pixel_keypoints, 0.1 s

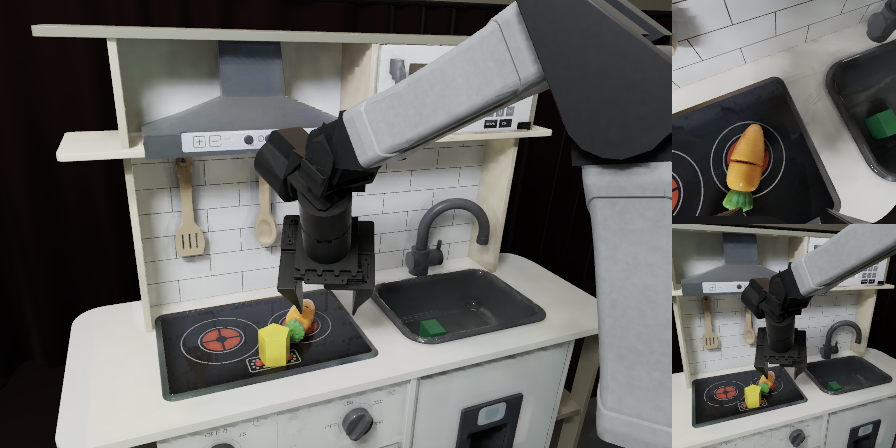R -11 108 660, 1 53 85, 100 3 -3, 66. Camera 412, 3 -93 -37

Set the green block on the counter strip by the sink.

R523539516484609505545608516
